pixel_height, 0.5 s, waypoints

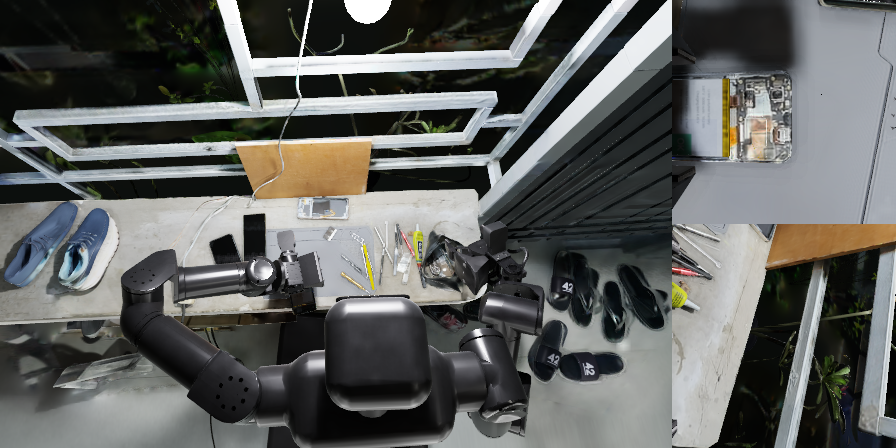R 352 1032 319, -30 57 77, 93 0 37, 105. L -119 1185 192, 0 100 -1, 98 1 22, 75. Camera 1216, 0 95 32, 100 0 0

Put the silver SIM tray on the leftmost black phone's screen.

L303279082500500500450
